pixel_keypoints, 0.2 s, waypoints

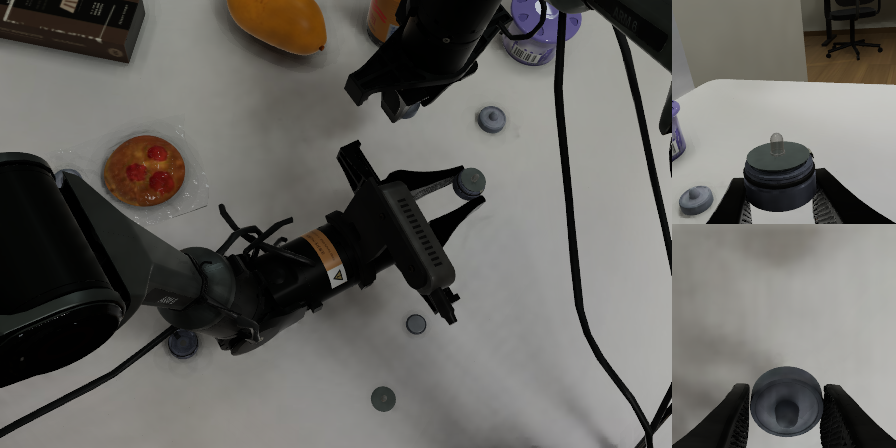R 65 -116 707, -20 40 90, 81 -45 38, 29. L 111 -29 689, 84 -42 35, 51 83 -22, 25. Camera 708, 10 -38 -92

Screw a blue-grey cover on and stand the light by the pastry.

R662190444597346450613303450 L520545516638479518623443511
